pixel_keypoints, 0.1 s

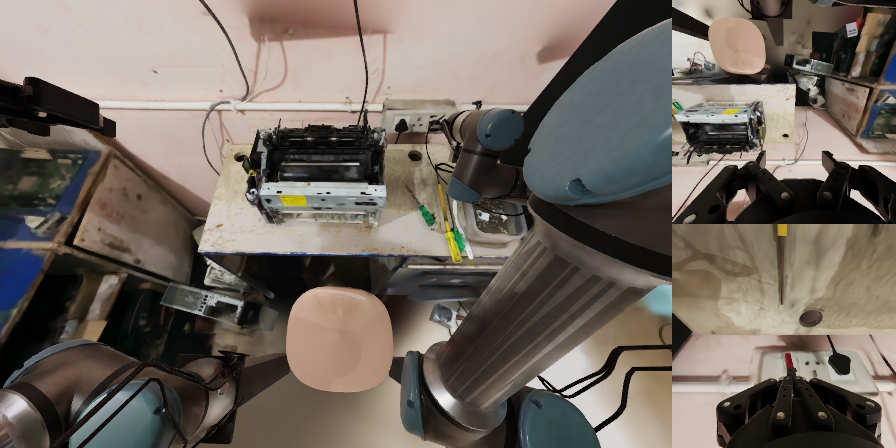R 326 -305 738, 2 -40 91, -100 -2 2, 0. L -356 -132 333, 1 -3 100, -100 -2 1, 88. Camera 651, -1 -44 -90

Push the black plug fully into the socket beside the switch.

R614358510607357508589356509
